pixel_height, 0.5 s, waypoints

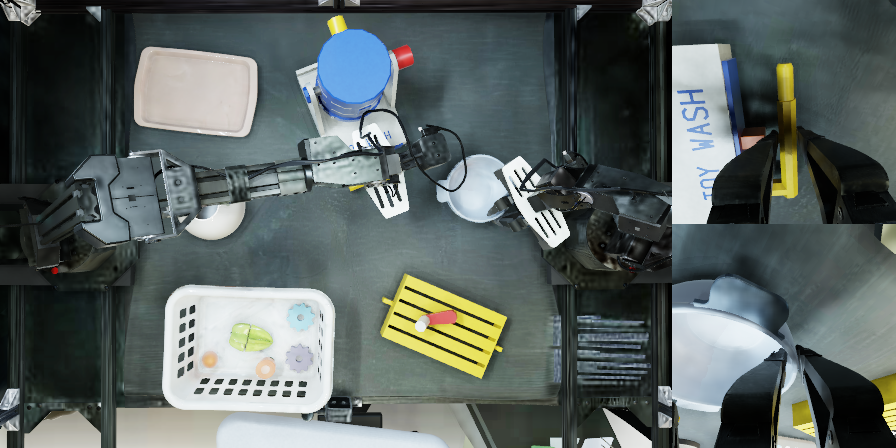R 294 826 26, -22 96 -14, 53 0 -85, 5. L 85 844 98, 16 99 5, 37 -1 -93, 13. Camera 870, 1 100 1, 100 -1 0

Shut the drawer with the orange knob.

R500215074500493500495 L380181054499496499487
